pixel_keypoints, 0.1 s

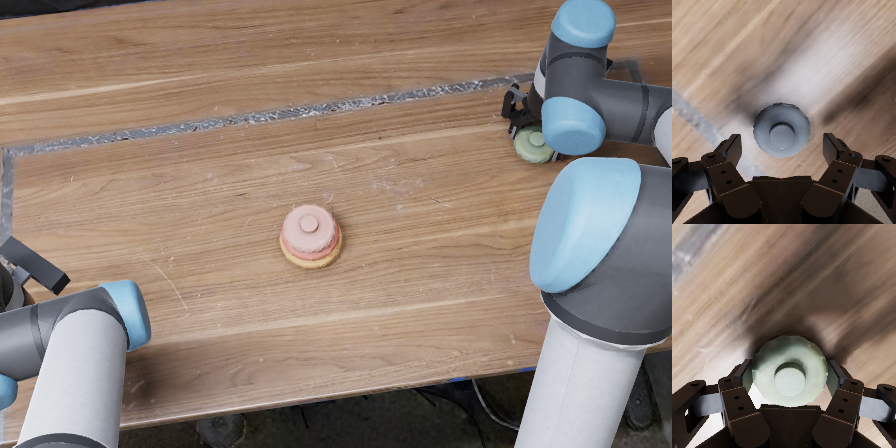R 316 -130 1312, 0 44 90, 82 51 -25, 63. L -412 163 1139, 0 44 90, 83 50 -25, 73. Camera 1146, 0 -43 -90

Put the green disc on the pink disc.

R705306476675363475700382483 L171632500228705500176649501
